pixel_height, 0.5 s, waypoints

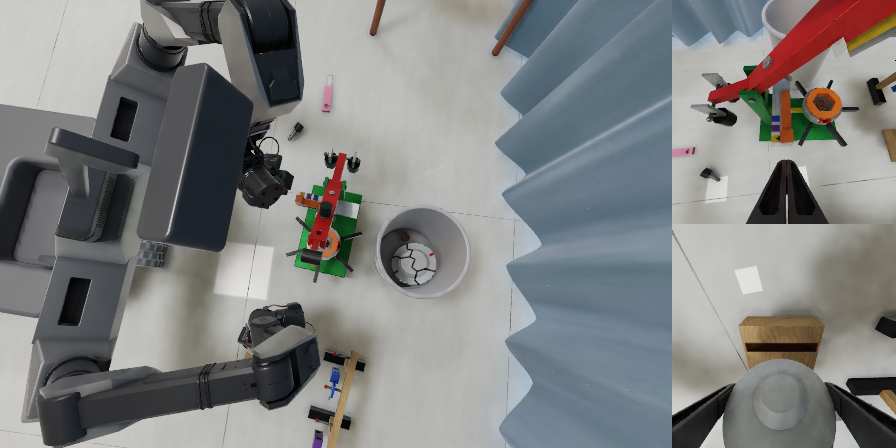R -196 976 -184, -15 86 -48, 96 0 -29, 84. L -123 787 208, 34 94 -7, -23 1 -97, 0. Camera 1080, 0 99 16, 100 0 0

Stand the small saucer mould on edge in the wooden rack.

R265350097501500501459 L281193290500499501500
